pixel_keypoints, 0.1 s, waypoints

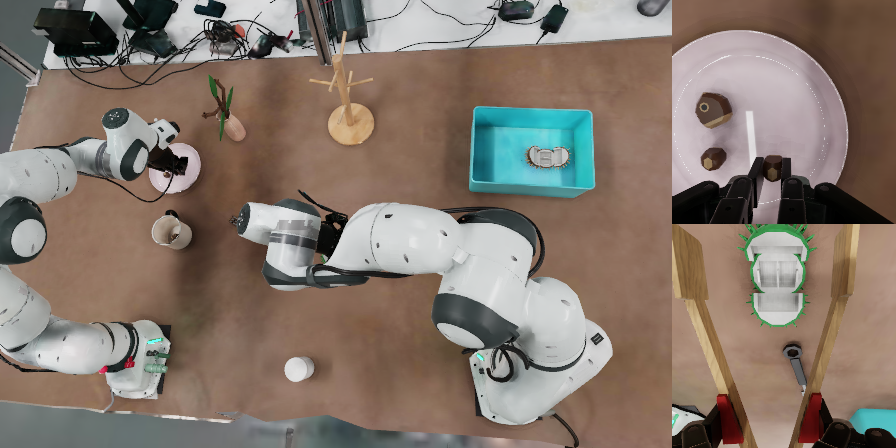R 51 62 1119, 69 21 69, 1 -96 28, 73. L -519 -174 1394, 11 26 96, 99 -4 -11, 19. Camera 1247, -14 -27 -95

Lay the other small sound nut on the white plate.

R486521500519559500519509500 L327399506349421505344421504
